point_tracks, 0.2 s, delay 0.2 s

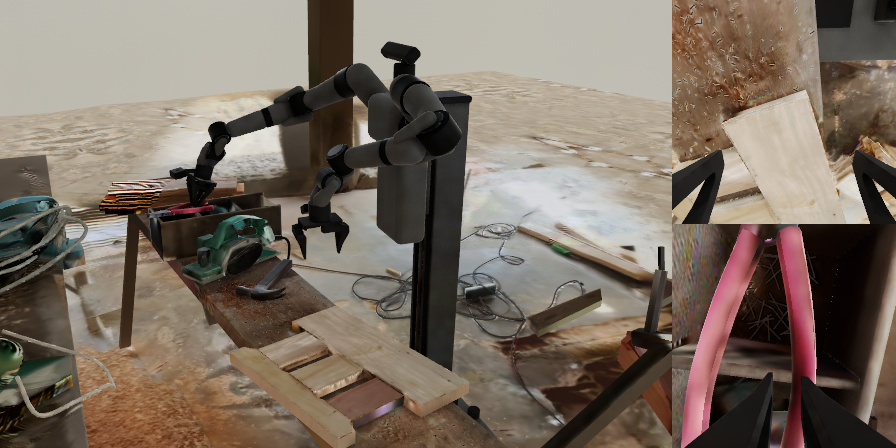R -466 -68 2302, -30 94 18, -59 -33 74, 17. L -38 71 1804, 3 93 36, 94 -15 30, 89. Camera 871, 0 -94 -34
0: (204.4, 168.8, 2.280)
1: (197.4, 205.2, 2.288)
2: (192.3, 201.7, 2.315)
10: (319.6, 207.8, 1.761)
11: (341.3, 248.2, 1.821)
12: (301.2, 254.9, 1.788)

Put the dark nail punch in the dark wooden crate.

0: (204.2, 170.0, 2.278)
1: (198.2, 207.2, 2.280)
2: (190.5, 201.8, 2.320)
